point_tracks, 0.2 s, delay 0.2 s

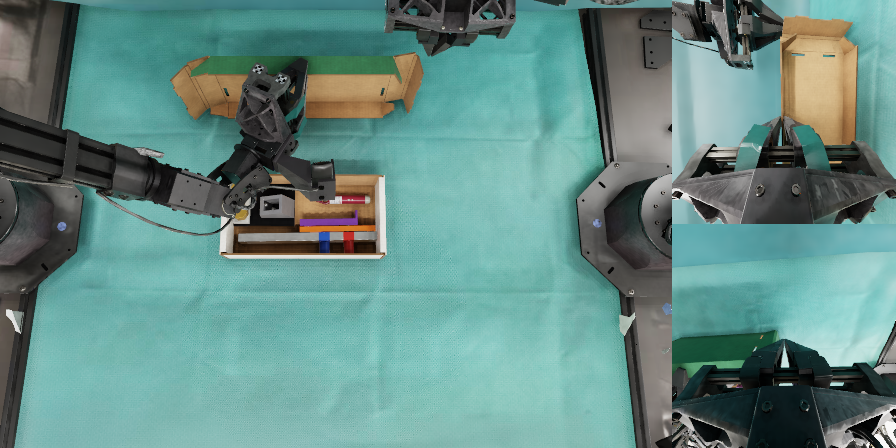R 134 -246 634, -3 12 99, 100 4 2, 0. L -45 -202 607, 46 -83 31, -1 35 94, 2. Camera 684, 2 -20 -98
0: (457.1, -6.4, 0.515)
1: (424.9, 46.6, 0.634)
2: (439.2, 47.3, 0.634)
10: (255.2, 142.1, 0.569)
11: (302.4, 77.9, 0.618)
12: (301.4, 66.8, 0.597)

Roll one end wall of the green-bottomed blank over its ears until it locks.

0: (457.0, -7.1, 0.515)
1: (424.8, 46.0, 0.634)
2: (439.1, 46.7, 0.634)
10: (254.6, 150.3, 0.591)
11: (299.5, 80.8, 0.626)
12: (298.8, 72.9, 0.606)
